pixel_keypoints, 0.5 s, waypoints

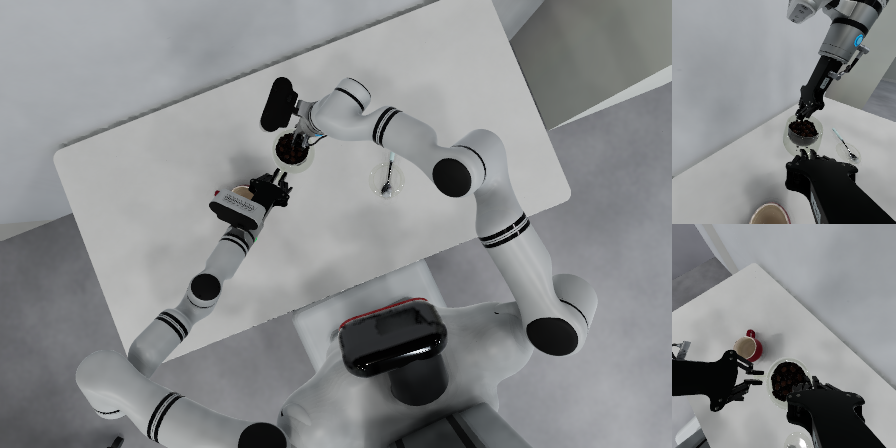R -80 -201 1102, -29 -6 96, 32 -95 3, 7. L -122 -104 1114, 33 -69 64, 91 42 -2, 11. Camera 1301, 0 -4 -100

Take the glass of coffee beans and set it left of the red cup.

R475352500459376500465351501 L420484500448431500440426500
